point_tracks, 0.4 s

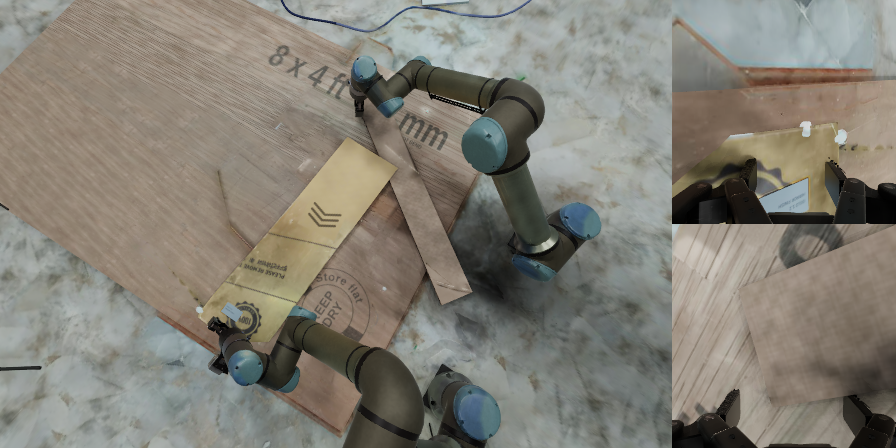R 83 -475 1381, -1 -2 100, 3 100 2, 87. L -356 323 1136, -47 -10 88, -66 -62 -42, 61. Camera 1212, 0 -28 -96
0: (359.8, 90.3, 1.261)
1: (357.0, 87.1, 1.379)
2: (357.9, 115.2, 1.382)
10: (232.1, 340.0, 1.031)
11: (213.8, 319.0, 1.119)
12: (234.1, 331.9, 1.153)

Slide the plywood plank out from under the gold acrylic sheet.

0: (366.9, 87.4, 1.264)
1: (364.9, 85.0, 1.383)
2: (364.2, 112.8, 1.384)
10: (232.4, 340.1, 1.032)
11: (214.3, 319.2, 1.121)
12: (234.5, 332.2, 1.155)
